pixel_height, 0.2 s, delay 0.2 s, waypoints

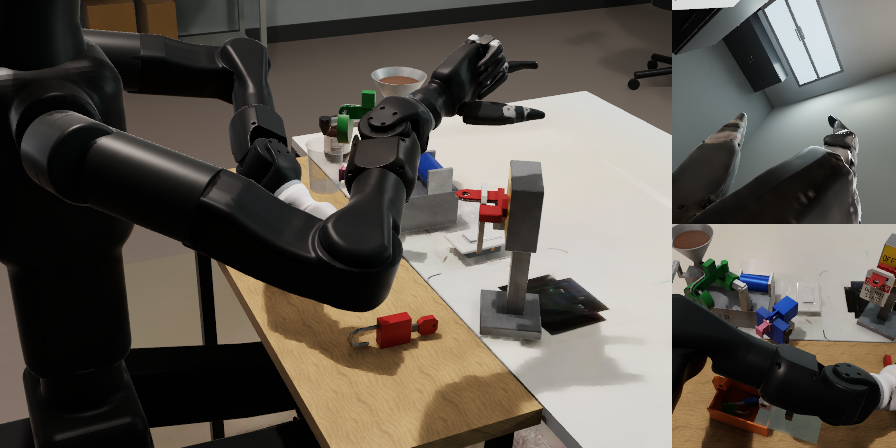R 264 394 1085, 100 2 -7, 7 -46 89, 76, tips 16 71 173, 17 159 188, 6 91 124, -9 97 116, -31 110 118. L 38 678 1060, 64 73 24, 28 7 -96, 45, tips -13 90 164, -13 154 170, -3 111 116, 11 112 111, 34 113 109. Camera 768, 0 48 88, 100 0 0

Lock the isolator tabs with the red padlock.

R535093371499500500505t500501500i500500500 L369301071496497502499t500501500i500499500
